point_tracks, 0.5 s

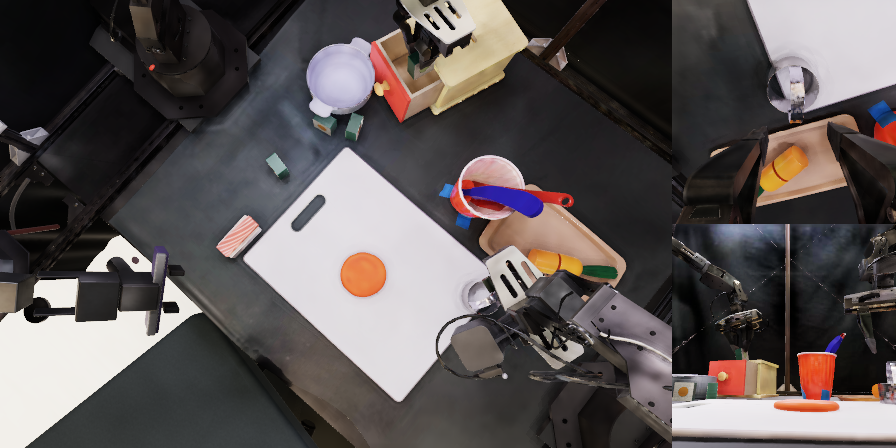R 244 108 584, 1 13 99, -52 -85 12, 45. L 125 -252 605, 17 29 94, -47 -82 33, 20. Camera 705, -2 -13 -99
0: (545.5, 304.5, 0.465)
1: (517.0, 318.4, 0.580)
2: (491.3, 279.2, 0.588)
10: (422.4, -10.9, 0.492)
11: (412.5, 47.2, 0.612)
12: (426.7, 65.3, 0.598)

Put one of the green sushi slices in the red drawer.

0: (545.5, 304.5, 0.465)
1: (516.7, 318.1, 0.580)
2: (491.5, 279.5, 0.588)
10: (419.0, 2.8, 0.514)
11: (411.8, 60.8, 0.631)
12: (418.6, 69.7, 0.624)
